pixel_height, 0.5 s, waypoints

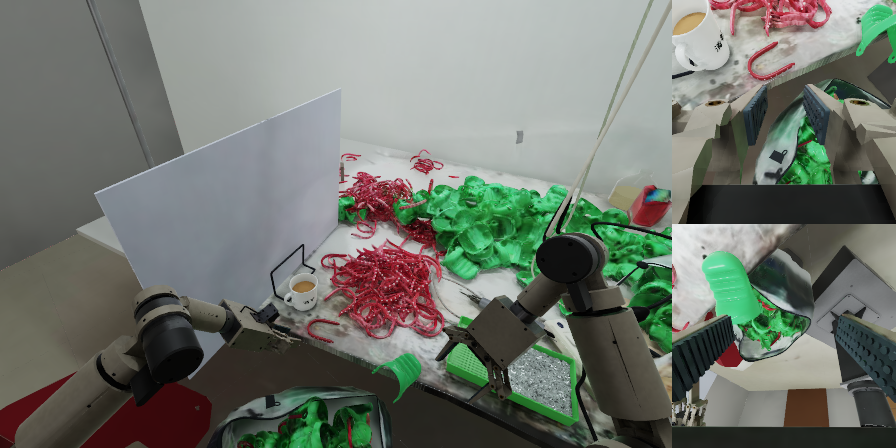R 215 580 318, -43 90 -9, 49 14 -86, 76. L -105 590 418, 47 79 40, 64 0 -77, 31. Base. Head 0 36. Camera 695, 0 58 82, 100 1 0

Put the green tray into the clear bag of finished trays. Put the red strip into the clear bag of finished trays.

R454379115500500500500 L289336106500500500499 B525501504
